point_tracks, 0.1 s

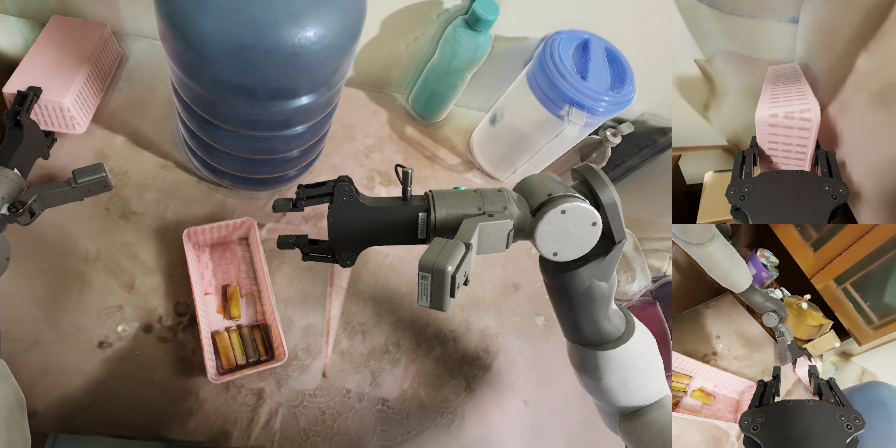R -49 0 438, -100 3 4, -4 -90 -44, 33. L -457 -178 684, 0 -83 56, -15 56 82, 59. Camera 706, 21 -40 -89
0: (408.0, 220.6, 0.433)
1: (289.5, 247.3, 0.449)
2: (284.6, 199.7, 0.426)
10: (11.0, 167.9, 0.617)
11: (52.3, 128.5, 0.717)
12: (32.2, 89.5, 0.652)

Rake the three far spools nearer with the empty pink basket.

0: (407.9, 220.6, 0.433)
1: (289.5, 247.8, 0.450)
2: (284.5, 199.0, 0.426)
10: (21.1, 175.0, 0.617)
11: (56.0, 125.3, 0.700)
12: (47.0, 106.8, 0.669)
